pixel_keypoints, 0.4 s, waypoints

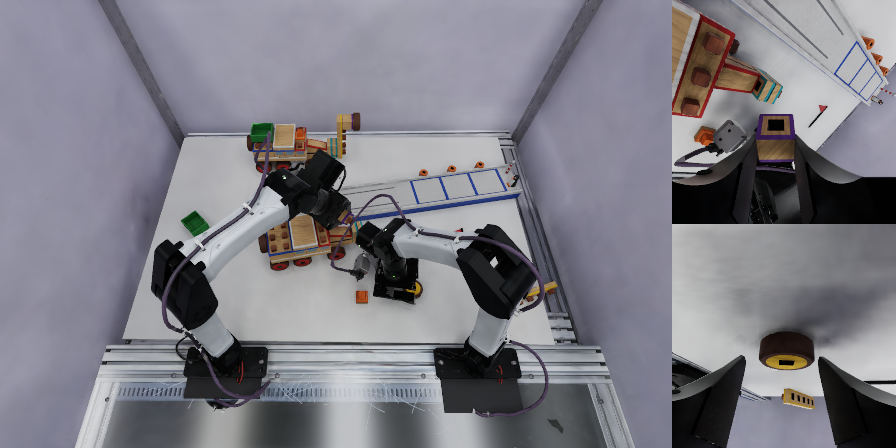R 200 171 982, 20 55 81, 21 -83 51, 69. L 14 -23 899, 26 4 97, 60 -79 -12, 31. Camera 960, -2 -51 -86

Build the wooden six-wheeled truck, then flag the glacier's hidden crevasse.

R574567507574623506578572509 L492480500508481502504491498
